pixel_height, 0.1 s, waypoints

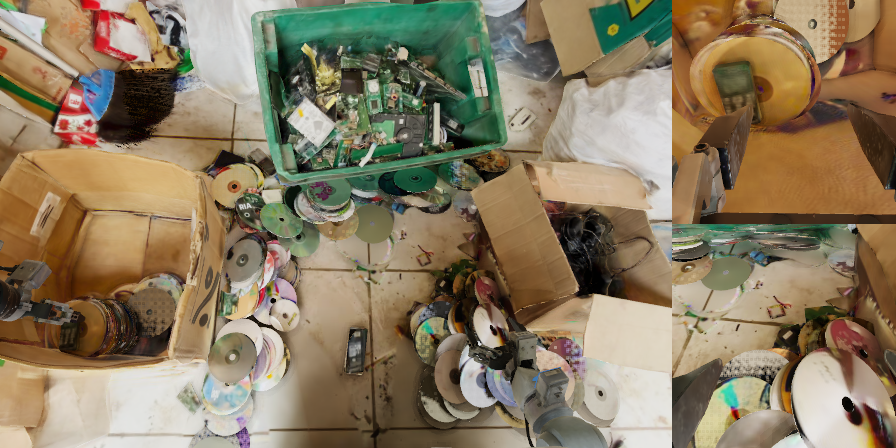R 413 947 166, -13 60 79, 98 -2 18, 101. L -438 893 155, 20 98 4, 97 -19 -16, 61. Camera 1158, 8 92 38, 100 -9 0

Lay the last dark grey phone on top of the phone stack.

L064318260501497500501
